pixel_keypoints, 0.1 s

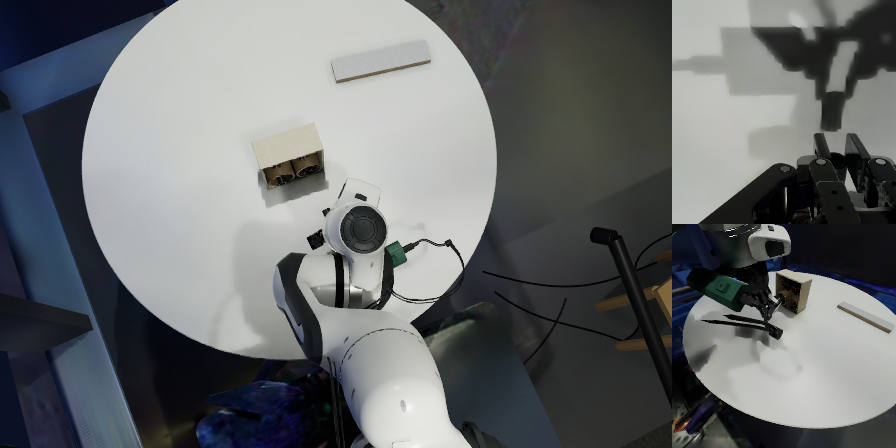R -1 9 1190, -12 0 99, -89 44 -11, 18. Camera 1212, 0 -25 -97

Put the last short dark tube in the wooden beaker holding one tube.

R482492510482488508473493510
